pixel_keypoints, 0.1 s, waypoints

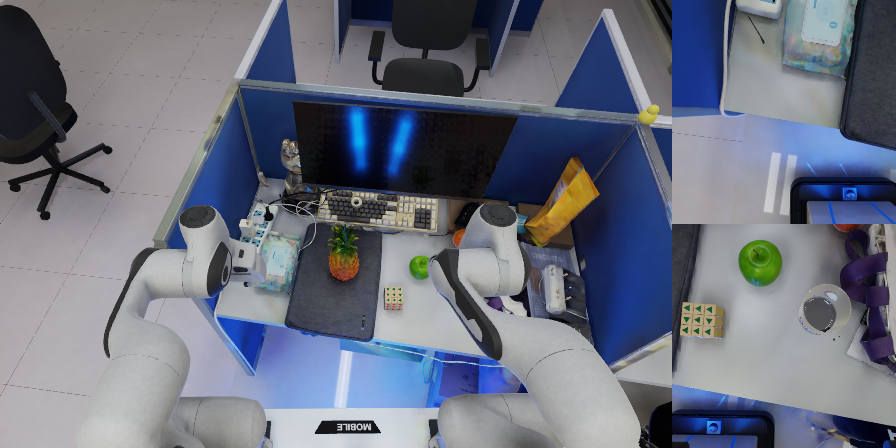R 325 135 1027, 4 55 84, 100 -5 -1, 78. L -269 147 1027, 0 58 82, 100 1 -1, 78. Camera 1261, -2 -57 -82

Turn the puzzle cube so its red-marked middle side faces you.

R607546568580581560616579560 L383551500414587500374586500
